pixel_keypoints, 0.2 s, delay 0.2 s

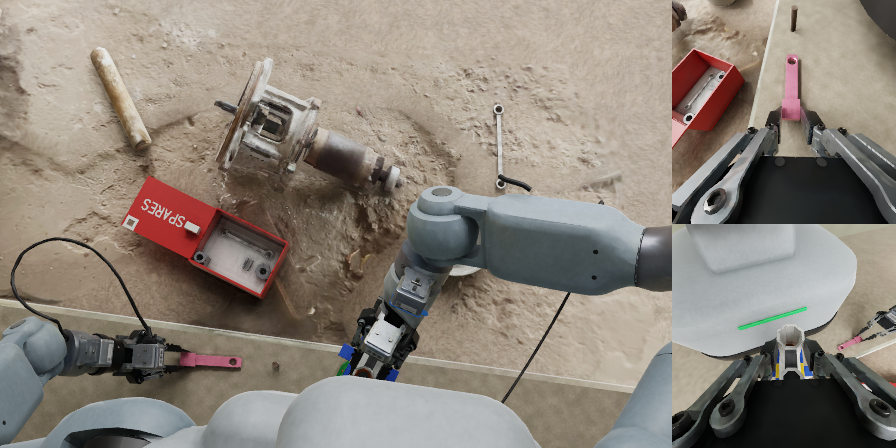R 41 232 1165, -34 78 53, -89 -45 9, 34. L -276 248 1413, 66 17 73, -2 98 -21, 24. Camera 1551, 0 -21 -98

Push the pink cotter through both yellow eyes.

R557645510533734511521724508 L295697500350710502351693498
